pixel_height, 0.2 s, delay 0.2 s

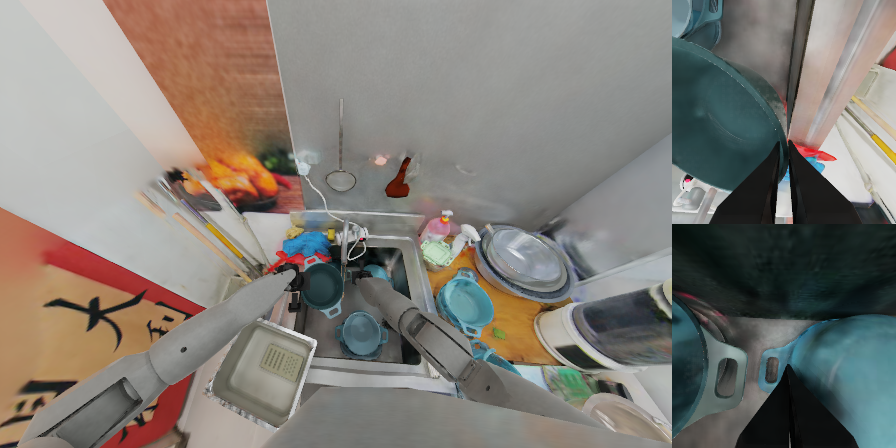R 133 1035 437, -3 86 50, 100 3 1, 0. L -144 758 284, 2 97 25, -100 3 -3, 10. Base. Camera 1092, 0 79 62, 100 0 0

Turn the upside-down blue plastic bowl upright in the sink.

R360274075501500500500 L301284334500500500490 B500500500
